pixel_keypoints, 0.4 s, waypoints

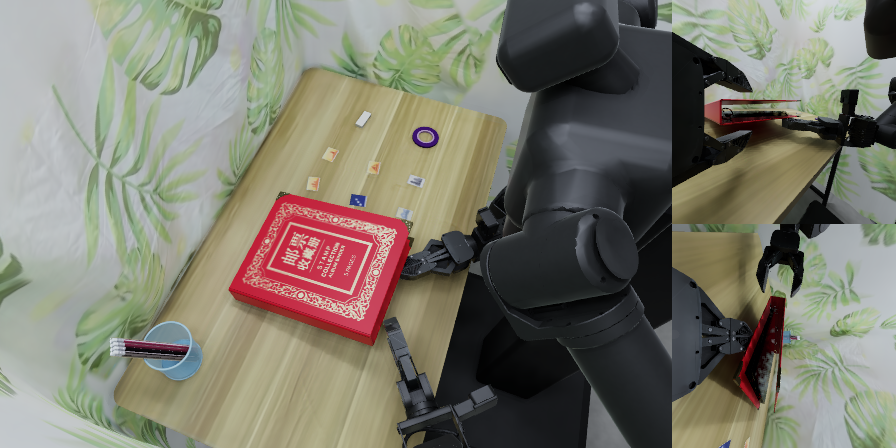R 137 99 1023, -93 33 -15, -36 -80 48, 0. L 106 200 909, -25 -74 63, 19 60 78, 75. Camera 982, 0 -51 -86

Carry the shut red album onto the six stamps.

R613540500565574500561562500 L515711549503645546494611545
